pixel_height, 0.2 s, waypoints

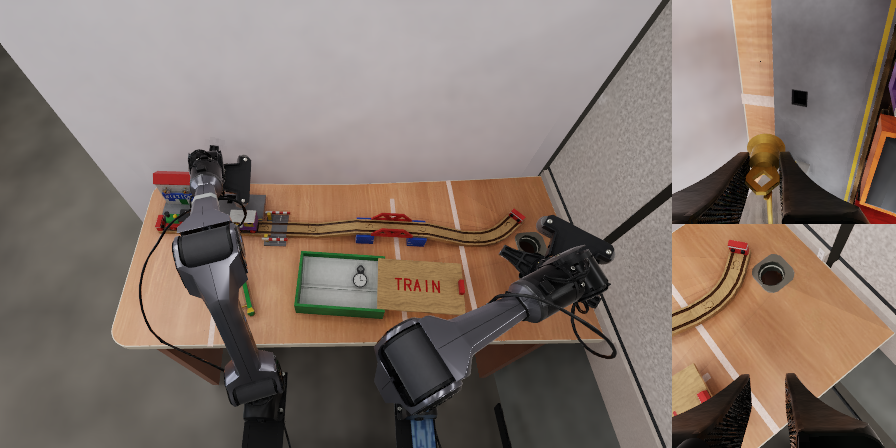R 381 703 301, 27 89 38, 81 0 -58, 22. L -299 838 596, -20 89 41, -3 41 -91, 19. Camera 921, 0 86 50, 100 0 0

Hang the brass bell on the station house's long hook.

R539275218500500500501 L215188082500499501497
